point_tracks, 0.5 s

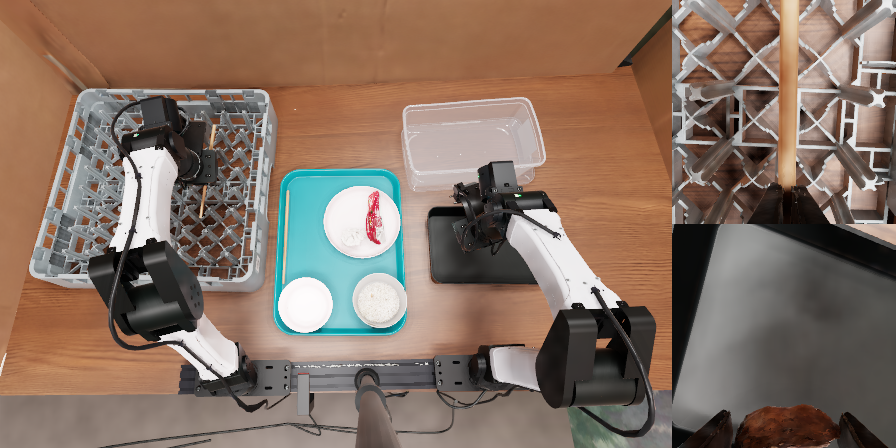R 293 25 847, 2 19 98, 94 -34 4, 42. L -287 -110 853, 2 4 100, 100 -1 -2, 6. Camera 914, -3 -32 -95
0: (490.5, 224.9, 0.729)
1: (457.1, 240.0, 0.846)
2: (483.3, 230.5, 0.848)
10: (182.6, 163.0, 0.733)
11: (211.2, 173.9, 0.853)
12: (199.4, 174.0, 0.854)

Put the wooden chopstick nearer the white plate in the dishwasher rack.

0: (481.1, 237.5, 0.798)
1: (450.9, 252.6, 0.911)
2: (473.7, 243.7, 0.917)
10: (179.2, 157.1, 0.787)
11: (206.0, 176.9, 0.904)
12: (197.0, 176.9, 0.904)
